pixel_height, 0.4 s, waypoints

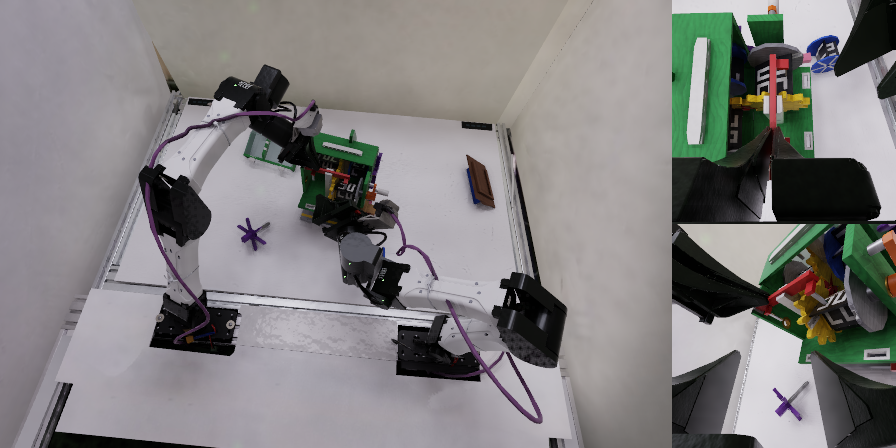R 4 680 410, -12 3 99, 62 78 5, 68. L -33 670 513, 84 49 -25, -29 1 -96, 5. Camera 922, 2 88 47, 100 -2 0

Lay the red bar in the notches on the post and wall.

R349232181479498461506 L317164252500500500516
